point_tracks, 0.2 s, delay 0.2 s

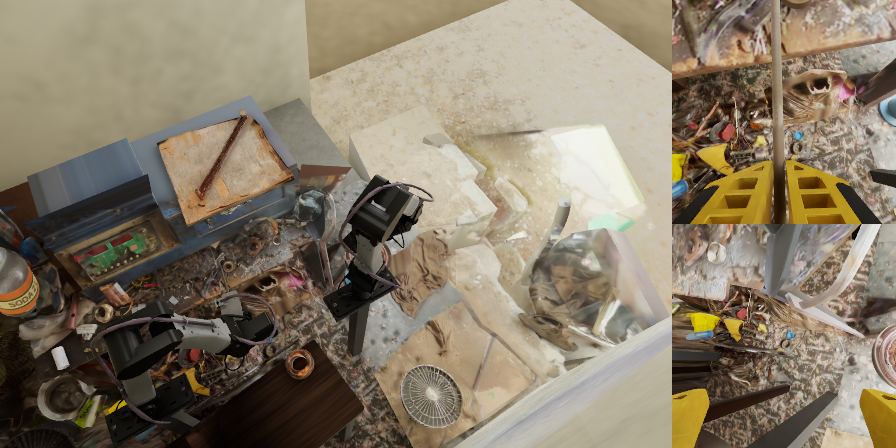R 57 44 1362, -69 26 68, 60 -32 73, 94. L -282 264 1282, -26 -17 95, 93 -30 20, 7. Camera 1256, 0 -51 -86
0: (385.8, 228.3, 1.281)
1: (343.9, 245.5, 1.320)
2: (365.5, 232.2, 1.404)
10: (237.6, 335.4, 1.168)
11: (240.0, 316.5, 1.284)
12: (230.6, 319.7, 1.279)

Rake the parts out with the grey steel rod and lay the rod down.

0: (385.8, 228.3, 1.281)
1: (343.9, 245.4, 1.321)
2: (365.5, 232.2, 1.404)
10: (235.8, 337.1, 1.169)
11: (236.6, 318.7, 1.285)
12: (229.6, 321.1, 1.281)
